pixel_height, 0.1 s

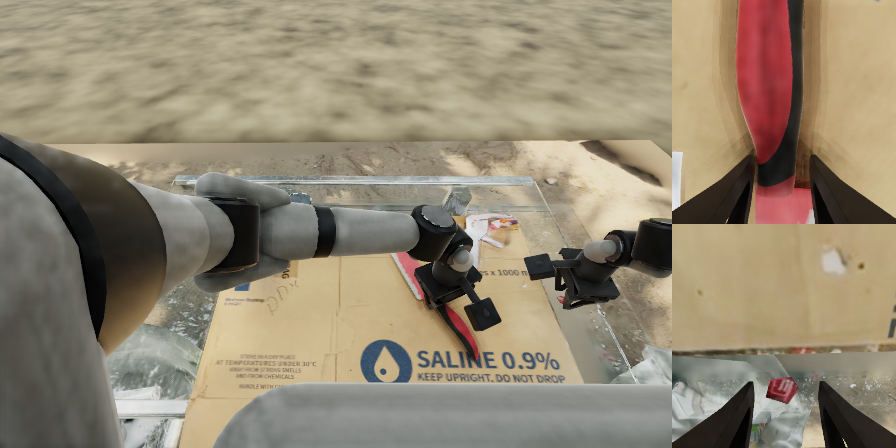R 459 588 361, 1 100 1, 10 -1 99, 40. L 194 571 342, 0 100 -1, -92 0 -40, 34. Base. Camera 586, -1 72 69, 100 1 0

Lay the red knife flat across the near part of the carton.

R565298000499500500501 L438301015500500500466 B500500500
